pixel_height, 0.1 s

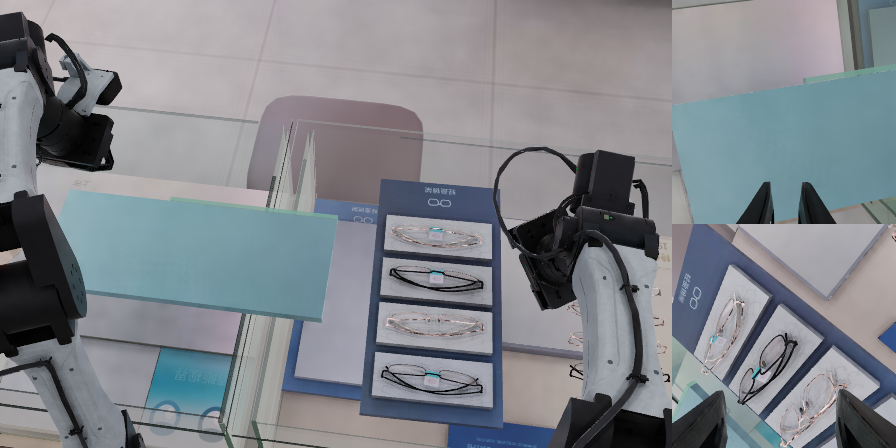R 242 822 468, -12 89 44, 41 44 -80, 55. L -314 803 613, 19 94 27, 95 -12 -28, 15. Camera 976, 0 84 54, 100 0 0

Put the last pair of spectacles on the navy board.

R536262159501491497500 L100160174500500500501
